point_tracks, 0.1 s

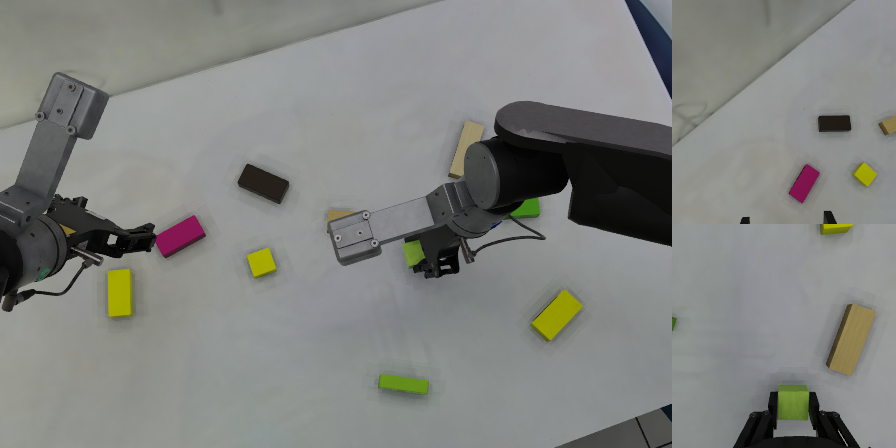R 96 32 968, -22 31 92, -24 -94 26, 28. L -233 -6 867, 19 -16 97, 91 39 -11, 70. Camera 980, 0 -27 -96
0: (455.3, 218.7, 0.857)
1: (424.4, 271.1, 0.961)
2: (413.3, 232.3, 0.974)
10: (50.8, 239.0, 0.750)
11: (149.7, 235.6, 0.862)
12: (72.8, 201.6, 0.872)

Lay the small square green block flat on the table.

0: (455.8, 223.5, 0.866)
1: (423.9, 270.7, 0.972)
2: (415.5, 241.0, 0.981)
